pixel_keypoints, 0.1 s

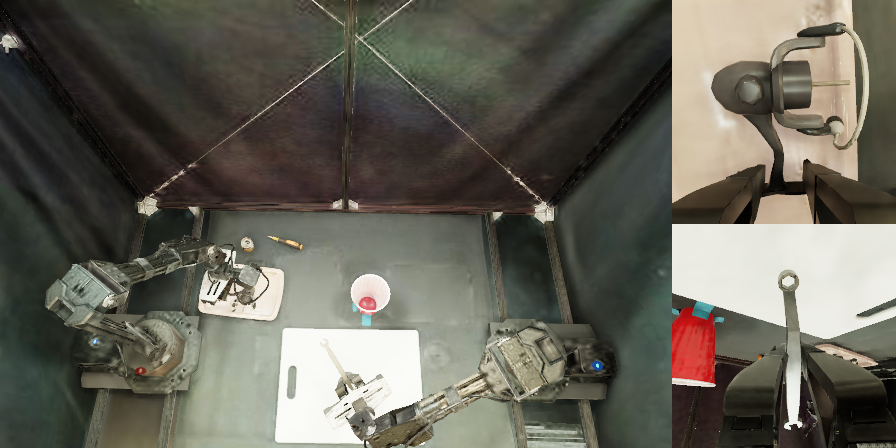R 25 365 1089, -24 -19 95, -85 51 -12, 10. L -299 190 1263, 6 61 79, -23 78 -59, 26. Camera 1239, 0 -44 -90

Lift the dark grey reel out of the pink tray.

R526775500514729499507736500 L380572504388620501396594505
